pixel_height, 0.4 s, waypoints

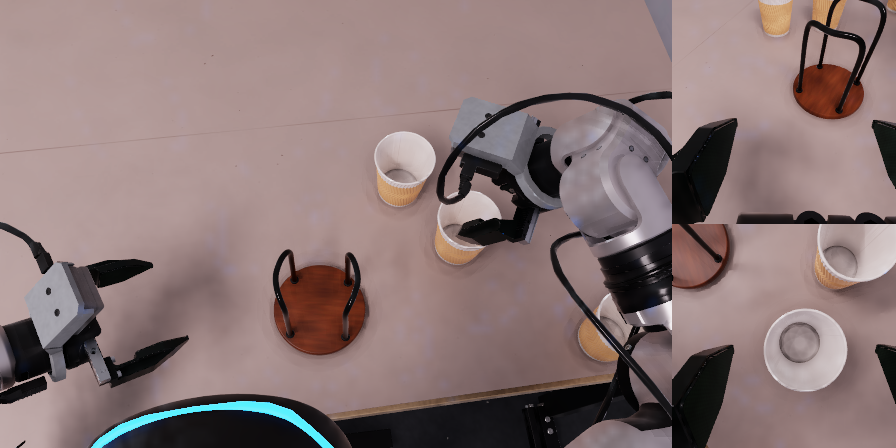R 143 537 261, -41 90 17, 39 1 92, 82. L -170 550 155, 78 43 45, 51 -2 -86, 81. Camera 678, 0 92 40, 100 0 0

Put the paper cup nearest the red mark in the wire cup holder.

R468216086500501501500 L158304128500500500501
